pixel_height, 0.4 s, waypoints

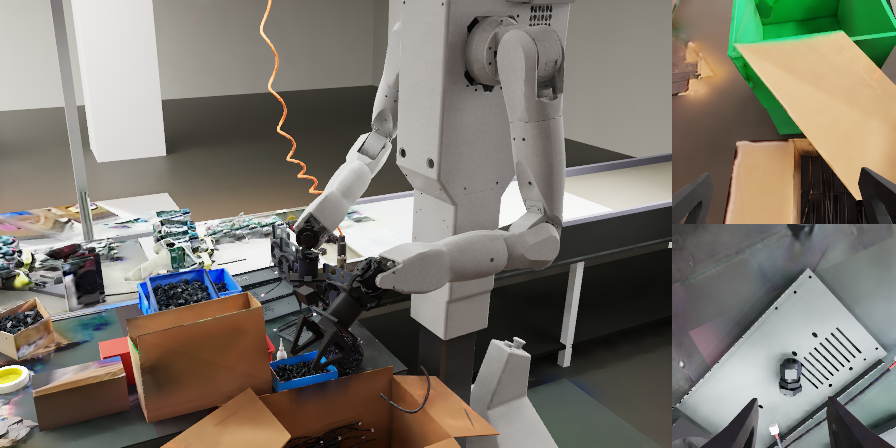R -78 867 1685, 1 99 -12, -100 0 -2, 41. L -58 683 1110, -64 61 -46, -48 15 86, 89. Base. Head -20 60. Camera 958, 0 34 94, 100 0 0

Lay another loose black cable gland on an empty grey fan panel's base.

R292286163496500498501 L306357275500500500499 B500500500
